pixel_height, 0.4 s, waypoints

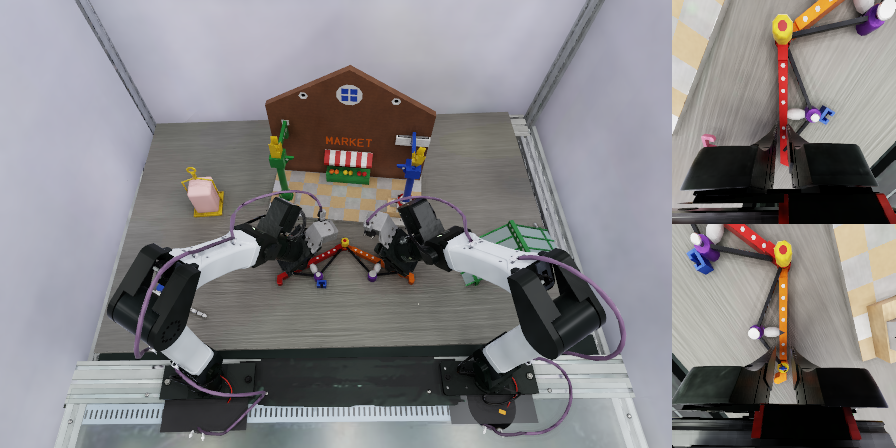R 112 935 428, -53 80 28, 47 0 88, 22. L -101 942 432, 48 84 26, 47 0 -88, 12. Camera 966, -2 87 50, 100 2 0

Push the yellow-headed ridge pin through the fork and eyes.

R388263024500500500499 L303264024500500500488
